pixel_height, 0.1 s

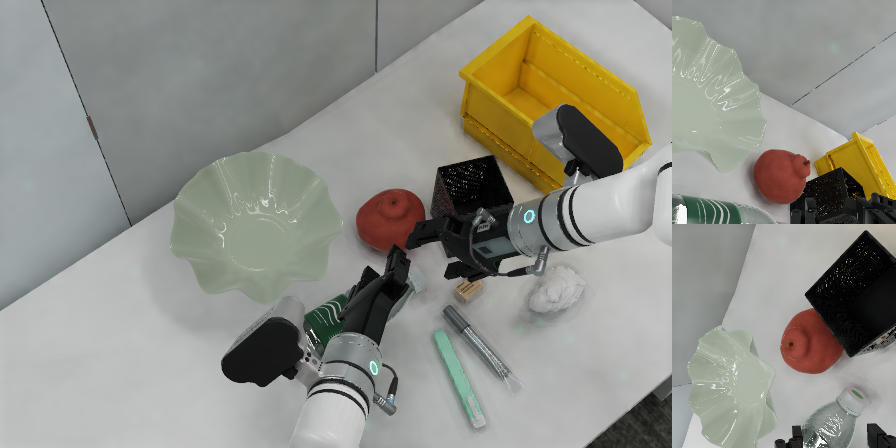R 110 890 472, -58 79 22, 74 61 -28, 55. L 48 869 445, 24 42 88, 62 -76 20, 33. Camera 1011, 0 87 50, 100 0 0

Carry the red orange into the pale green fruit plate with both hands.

R430248124495515493499 L379260139493491494499
